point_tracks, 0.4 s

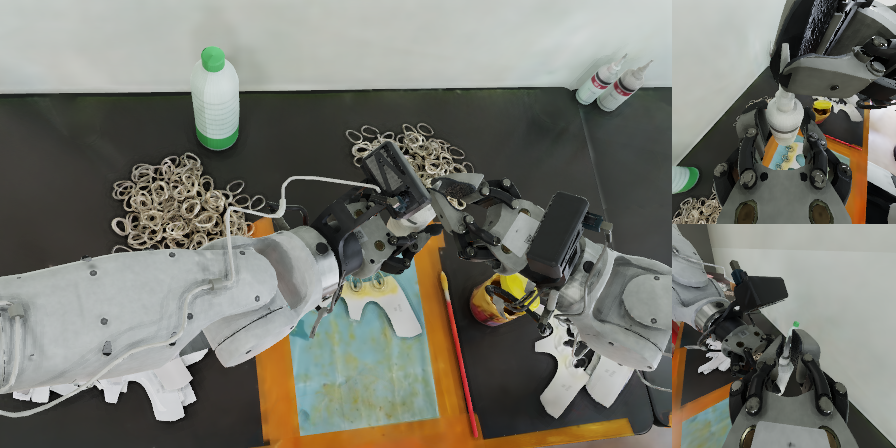R 102 -36 613, -85 -52 -8, 50 -84 20, 10. L 94 -15 688, 76 -35 55, 53 82 -21, 42. Camera 885, 15 -34 -93
0: (534.2, 249.5, 0.623)
1: (429.8, 200.3, 0.610)
2: (443.4, 176.0, 0.616)
10: (339.0, 249.7, 0.621)
11: (434.3, 233.1, 0.681)
12: (403.9, 188.6, 0.694)

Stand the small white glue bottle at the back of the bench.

0: (533.6, 250.2, 0.625)
1: (422.2, 213.7, 0.610)
2: (449.6, 164.8, 0.622)
10: (338.8, 249.4, 0.621)
11: (429.1, 225.3, 0.683)
12: (408.3, 195.0, 0.692)
